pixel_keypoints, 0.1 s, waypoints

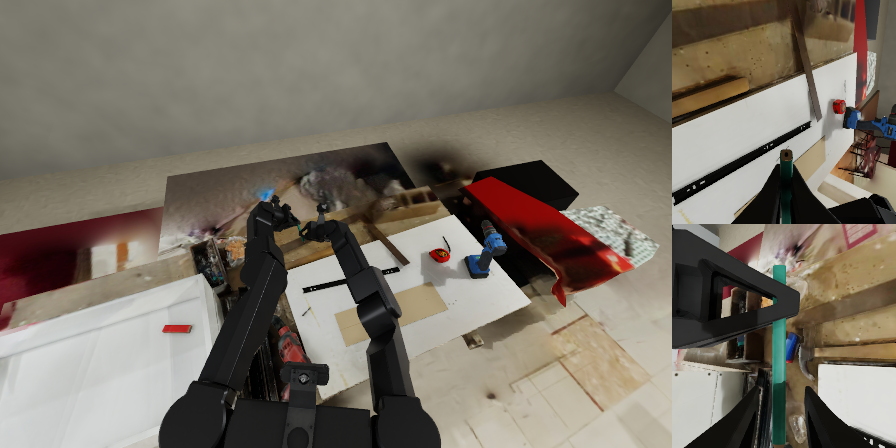R -122 39 1174, -75 13 65, 66 17 73, 30. L -154 -6 1212, 68 21 71, 67 -57 -48, 5. Camera 1210, 1 -64 -77

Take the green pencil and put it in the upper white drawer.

R493510496465514492476517500 L435487501461496504459499499
